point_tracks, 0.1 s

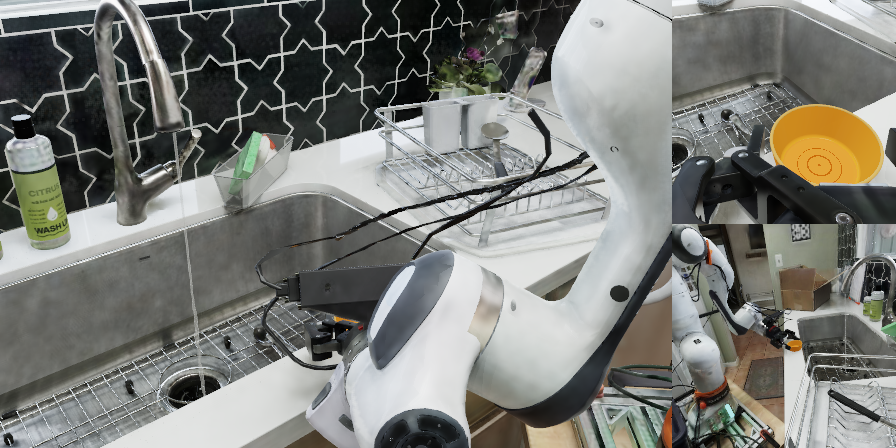R 36 117 793, -7 -14 99, 100 -6 7, 88. Camera 733, 0 -89 -46
0: (378.2, 350.1, 0.675)
1: (321.7, 320.8, 0.790)
2: (407.5, 314.9, 0.797)

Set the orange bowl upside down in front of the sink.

0: (373.6, 352.1, 0.683)
1: (319.2, 322.0, 0.798)
2: (404.3, 318.5, 0.805)
